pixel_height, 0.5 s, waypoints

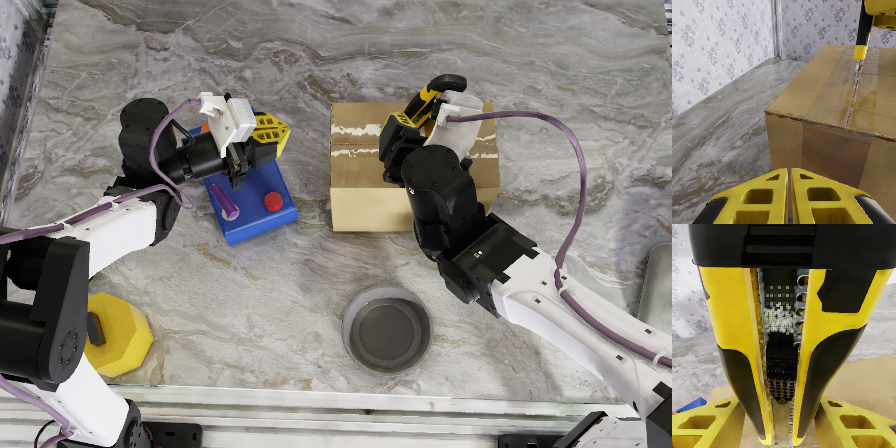R 83 705 396, -11 32 94, 94 35 -1, 35. L -93 764 419, 91 14 38, 39 0 -92, 0. Camera 935, -2 94 35, 100 2 0

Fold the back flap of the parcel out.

R442121243501496499465 L281132171499499500500
